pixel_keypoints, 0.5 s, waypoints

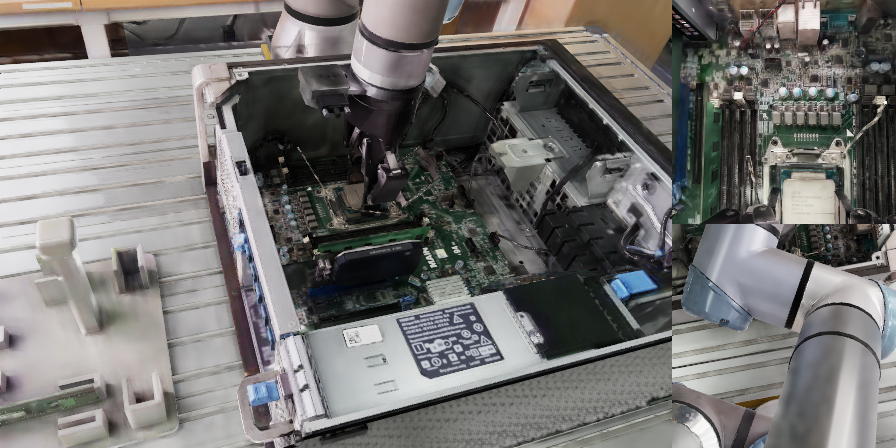R 33 -39 676, -11 67 73, -30 -73 62, 46. Camera 510, 11 -67 -73

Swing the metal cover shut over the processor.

R542337503530467521523445485
